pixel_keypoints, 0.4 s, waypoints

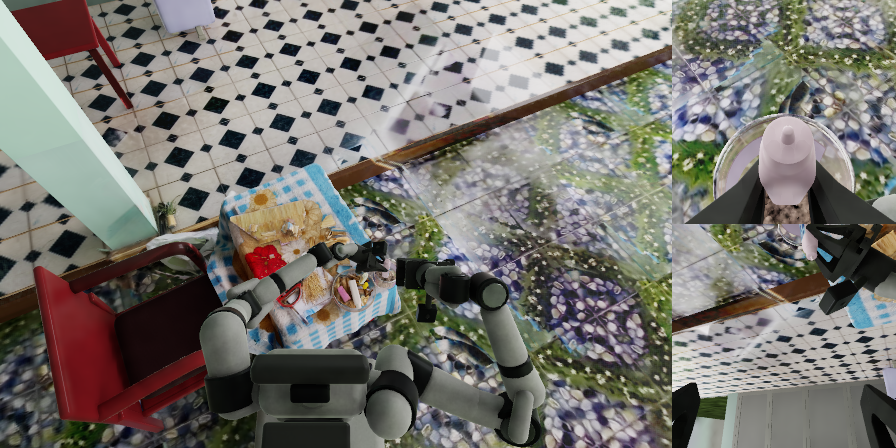R 209 109 948, 0 -9 100, -100 -3 0, 89. L 163 142 1261, 83 41 37, -20 85 -49, 22. Camera 1267, 2 -50 -87

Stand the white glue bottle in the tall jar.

L520544506548570508550558503
